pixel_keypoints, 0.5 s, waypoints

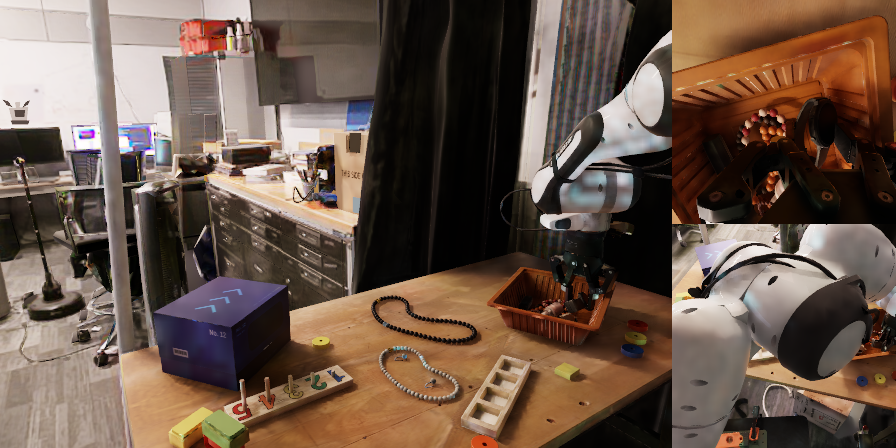R 546 171 990, 6 97 23, 61 15 -78, 40. Camera 466, -3 -97 -25

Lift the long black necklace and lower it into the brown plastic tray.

R744534507722603513756618502
